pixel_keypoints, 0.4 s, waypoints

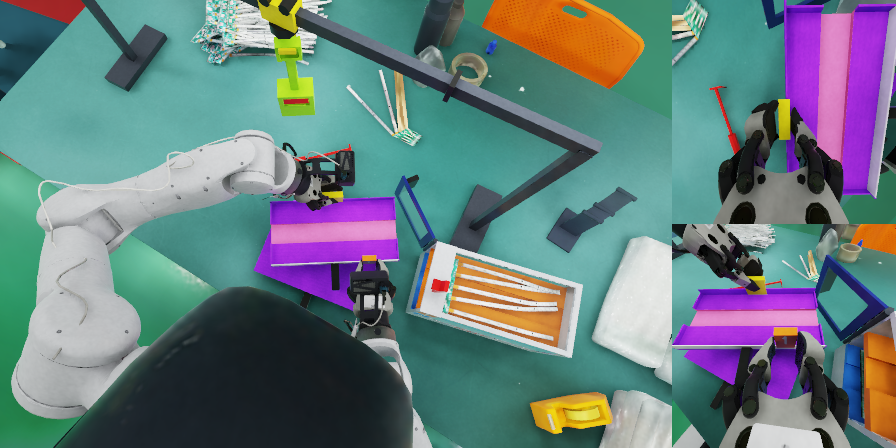R 71 87 831, -3 -82 57, 100 -3 1, 29. L -9 -64 894, 57 18 80, 3 97 -24, 15. Camera 982, 0 -24 -97

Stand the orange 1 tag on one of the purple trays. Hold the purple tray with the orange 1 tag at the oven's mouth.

R537640516528560514537560514 L462438500496465502496453498
